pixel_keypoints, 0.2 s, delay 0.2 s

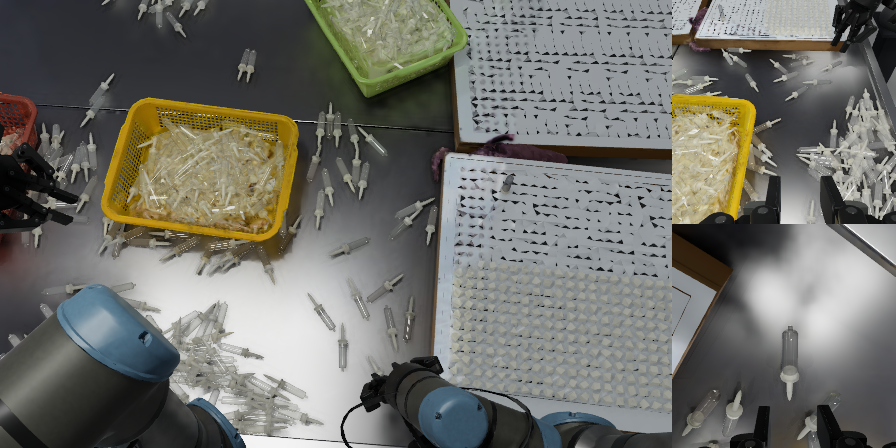R 84 246 1205, -21 3 98, -88 42 -20, 33. L -391 -23 1066, 72 35 60, -8 90 -43, 29. Camera 1273, 0 -43 -90

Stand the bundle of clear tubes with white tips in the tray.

R569753539561722534536743536 L150429500228502499235452501
